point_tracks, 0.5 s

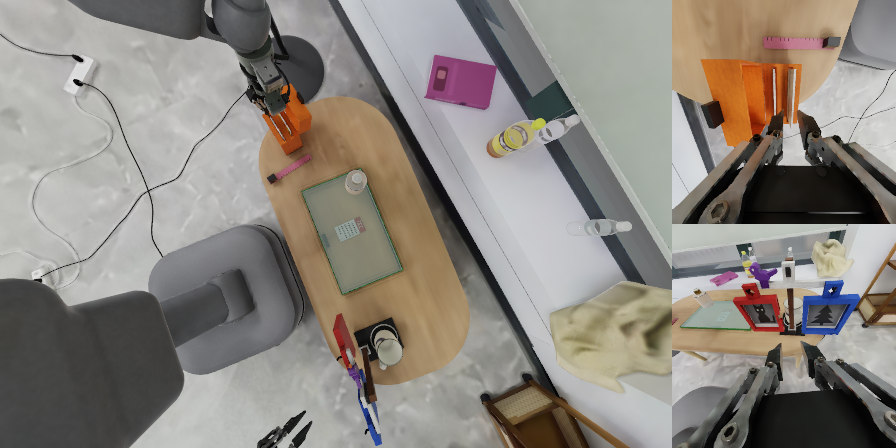R -78 499 598, 69 -41 60, 54 84 -6, 29. L -190 -329 698, -8 12 99, -84 52 -13, 20. Camera 841, 0 -6 -100
0: (264.1, 468.3, 0.526)
1: (300.2, 411.4, 0.599)
2: (310.5, 428.5, 0.596)
10: (263.0, 85.3, 0.580)
11: (266.2, 116.6, 0.696)
12: (278.0, 110.5, 0.701)

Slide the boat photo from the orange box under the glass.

0: (264.1, 468.3, 0.526)
1: (300.1, 411.1, 0.599)
2: (310.7, 428.7, 0.596)
10: (259.5, 96.7, 0.604)
11: (266.6, 123.9, 0.723)
12: (277.8, 117.3, 0.724)
